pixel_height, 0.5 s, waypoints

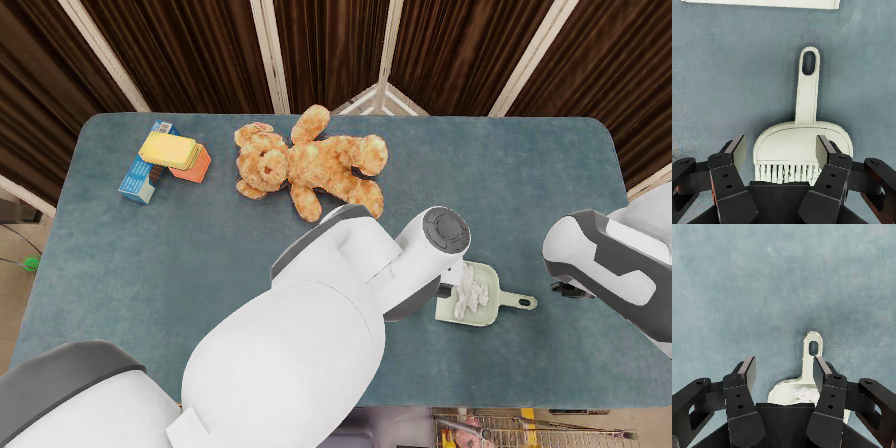R 437 735 193, -2 100 0, -18 -1 -98, 52. L 114 803 189, -11 99 2, -17 0 -99, 62. Camera 863, 0 93 37, 100 0 0

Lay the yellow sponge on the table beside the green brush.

R558272128500500500501 L331242135496507490523
